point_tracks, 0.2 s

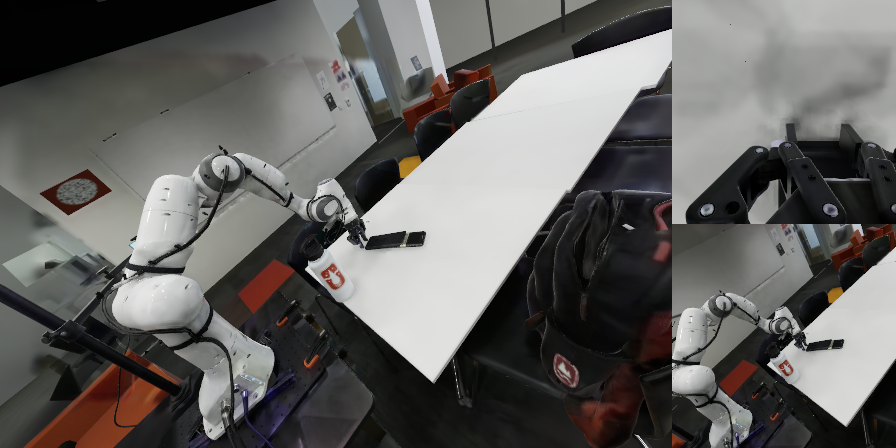R 129 88 1057, 50 75 43, 43 -65 63, 39. Camera 615, -48 -76 -44
0: (351.4, 223.5, 1.006)
1: (361.2, 247.2, 1.039)
2: (365.7, 238.4, 1.076)

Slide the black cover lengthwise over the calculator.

0: (359.7, 221.9, 0.986)
1: (368.9, 246.3, 1.020)
2: (373.0, 237.3, 1.059)
